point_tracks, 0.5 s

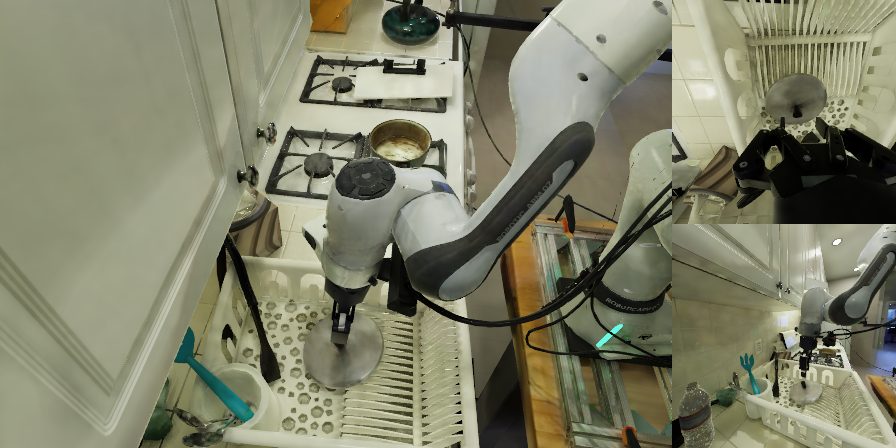R 10 168 810, -7 65 76, -13 74 -65, 55. Camera 852, 0 -66 -75
0: (348.0, 282.7, 0.719)
1: (344.3, 303.0, 0.834)
2: (338.7, 341.5, 0.785)

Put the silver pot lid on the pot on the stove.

0: (346.1, 297.2, 0.748)
1: (342.7, 314.8, 0.863)
2: (337.3, 352.7, 0.814)
